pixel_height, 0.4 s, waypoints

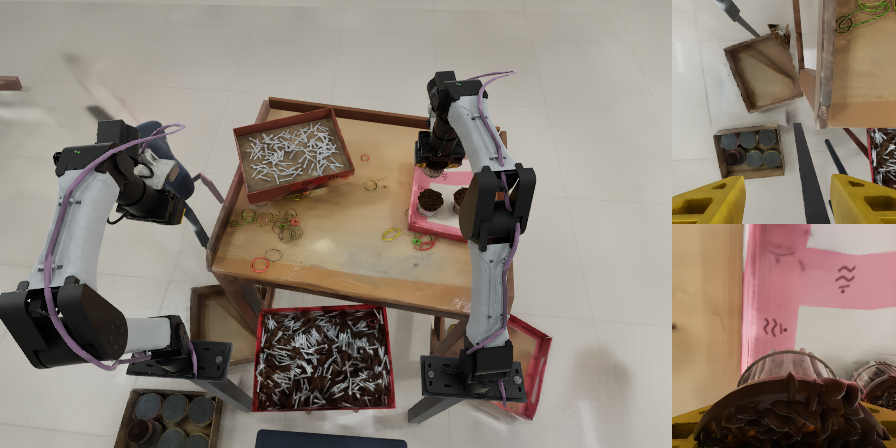R 241 756 635, 4 99 14, 100 -3 -7, 51. L -355 689 442, 4 97 24, 99 0 -15, 40. Camera 881, 0 85 52, 100 0 0

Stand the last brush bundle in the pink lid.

R449169071498499502481 L164215192499500501501
